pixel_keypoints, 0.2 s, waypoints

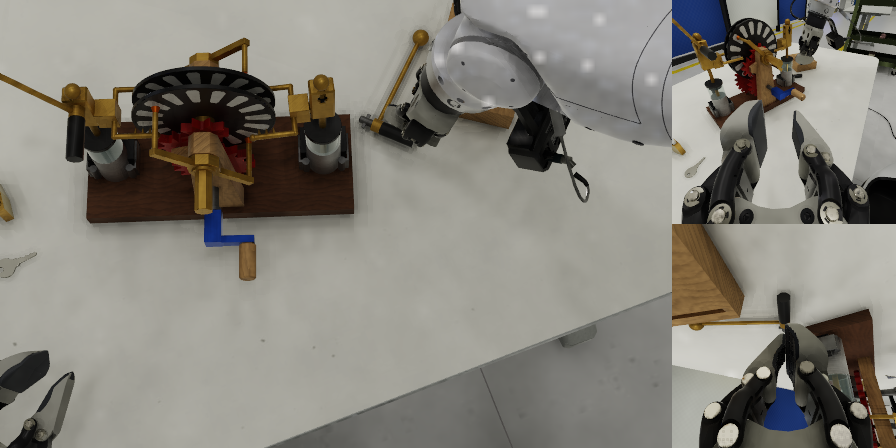R 76 -103 945, -23 18 96, -43 86 -27, 0. L -227 119 758, 62 -76 21, 79 59 -19, 25. Camera 925, 0 -31 -95

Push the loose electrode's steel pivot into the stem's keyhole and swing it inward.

R608302535578327535559386527 L125884499235746500198699499
